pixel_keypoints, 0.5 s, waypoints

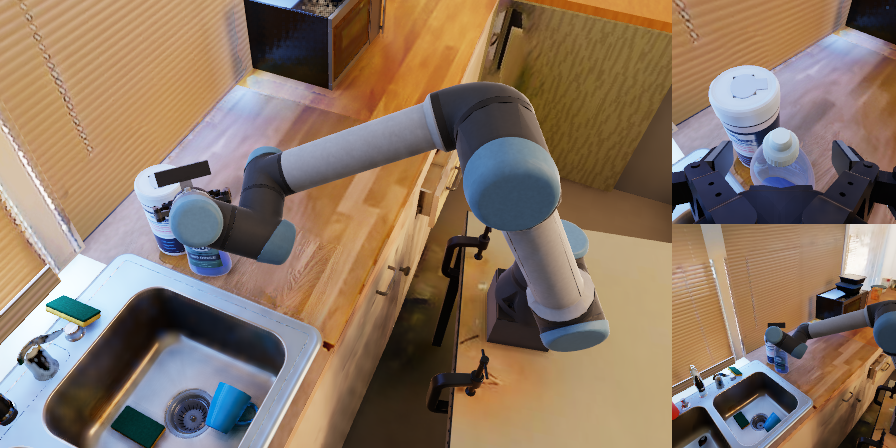R -286 -46 1055, -27 -15 95, 94 -27 23, 85. Camera 1268, 0 -66 -75

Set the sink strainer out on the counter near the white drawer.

R358474449326473453384450456
